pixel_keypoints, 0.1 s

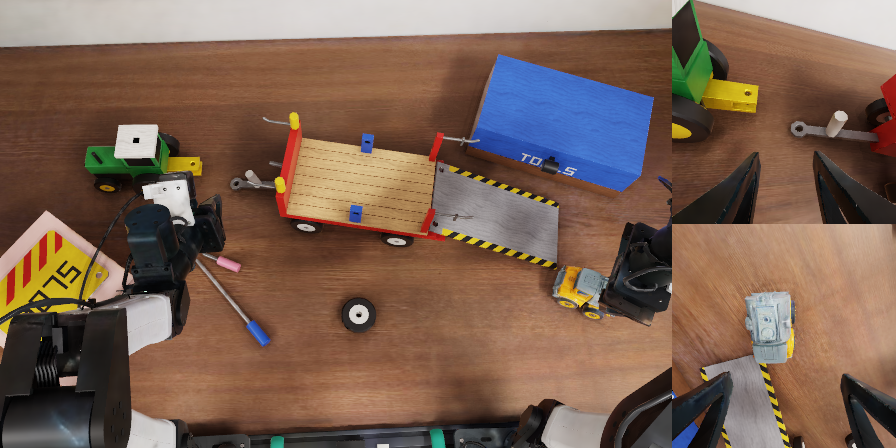R 396 84 786, -1 36 93, -46 83 -32, 80. L -211 -34 897, 14 -61 78, 97 -8 -23, 40. Camera 898, 0 -36 -93

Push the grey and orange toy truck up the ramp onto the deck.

R826551500789547499769634501 L344530500385456500354461499
